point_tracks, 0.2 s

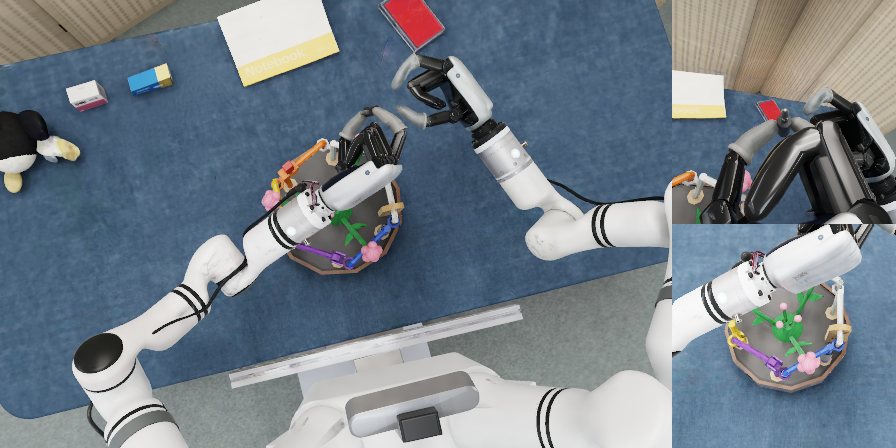R 89 -179 708, -90 20 -39, -17 -98 -10, 22, tips -20 102 114, -37 122 138, -30 83 79, -44 83 63, -60 81 54. L 47 -154 690, 17 -87 46, 90 -6 -44, 11, tips 15 101 115, 42 113 137, 32 81 77, 43 81 61, 56 86 48. Camera 1008, 0 -10 -99
0: (466.1, 89.8, 0.755)
1: (401.1, 112.8, 0.710)
2: (396.4, 82.7, 0.706)
3: (-0.020, 0.102, 0.114)
4: (-0.037, 0.122, 0.138)
5: (-0.030, 0.083, 0.079)
6: (-0.044, 0.083, 0.063)
7: (-0.060, 0.081, 0.054)
10: (356.9, 185.1, 0.635)
11: (380.5, 110.6, 0.683)
12: (359.4, 114.1, 0.697)
13: (0.015, 0.101, 0.115)
14: (0.042, 0.113, 0.137)
15: (0.032, 0.081, 0.077)
16: (0.043, 0.081, 0.061)
17: (0.056, 0.086, 0.048)

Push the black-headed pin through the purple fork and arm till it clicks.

0: (465.9, 90.2, 0.751)
1: (400.1, 117.3, 0.711)
2: (394.7, 83.2, 0.704)
10: (356.9, 185.0, 0.635)
11: (376.6, 111.2, 0.686)
12: (363.2, 113.5, 0.694)
13: (0.015, 0.100, 0.115)
